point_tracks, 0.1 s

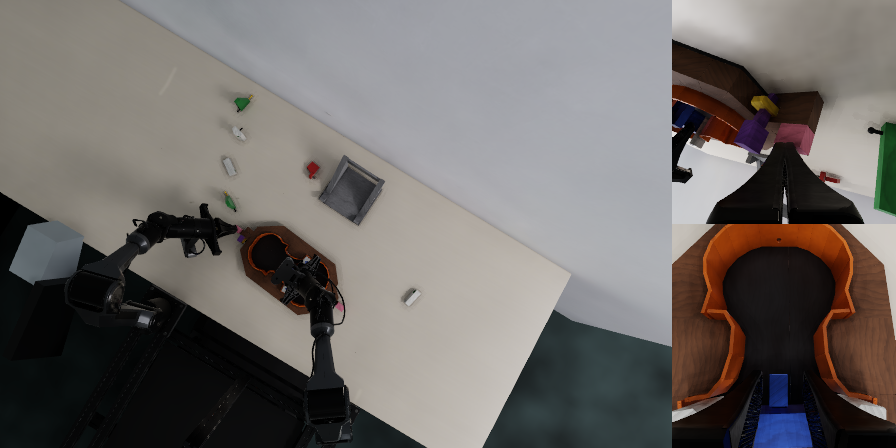R -129 139 1263, -40 -24 89, 61 -79 6, 29. L -308 18 1255, 70 5 71, -36 -84 41, 0. Camera 1314, -1 -8 -100
0: (306.4, 285.7, 1.157)
1: (287.7, 277.5, 1.262)
2: (297.8, 264.3, 1.265)
10: (193.5, 228.4, 1.169)
11: (230.7, 227.2, 1.259)
12: (232.5, 232.9, 1.251)

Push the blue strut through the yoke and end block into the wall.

0: (306.5, 287.2, 1.150)
1: (287.7, 279.2, 1.255)
2: (297.8, 265.8, 1.258)
10: (194.8, 229.0, 1.184)
11: (230.1, 228.0, 1.278)
12: (232.0, 233.7, 1.270)
